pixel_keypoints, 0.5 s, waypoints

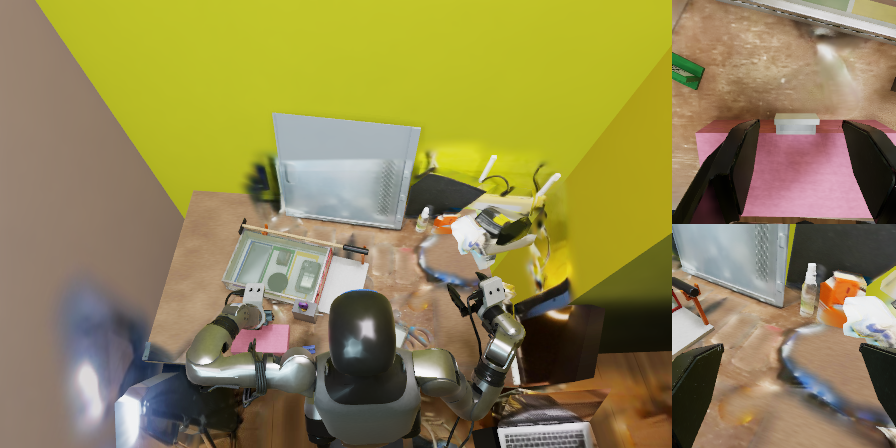R 326 146 1021, -38 -60 70, 92 -34 22, 82. L -208 261 1117, 3 24 97, 100 1 -4, 52. Camera 1156, -2 -50 -87

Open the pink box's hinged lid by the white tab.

R659639500610598499645574501 L416641512440642511412642511
